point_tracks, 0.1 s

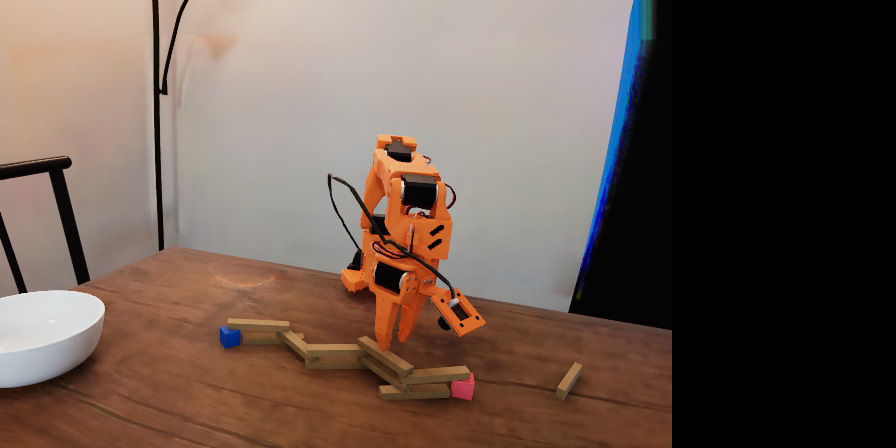R 59 118 444, -10 97 22, 74 -8 67, 23. Camera 275, 8 -97 -24
0: (407.4, 225.7, 0.418)
1: (378.4, 342.1, 0.430)
2: (405.3, 331.6, 0.459)

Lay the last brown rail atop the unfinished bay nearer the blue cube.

0: (441.9, 226.1, 0.407)
1: (418.0, 350.0, 0.409)
2: (434.6, 336.2, 0.445)
